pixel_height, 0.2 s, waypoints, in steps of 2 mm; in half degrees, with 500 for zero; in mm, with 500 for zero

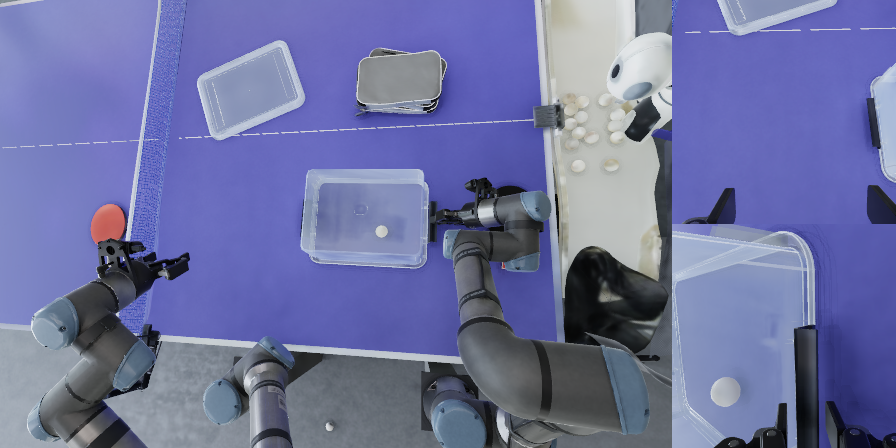R 82 1147 226, -71 70 5, 70 71 -5, 30. L -566 786 94, 2 88 47, 100 0 -5, 88. Camera 1943, -20 96 19, 98 20 0

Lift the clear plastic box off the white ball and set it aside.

R433221391500500500497 L172256579500500500501
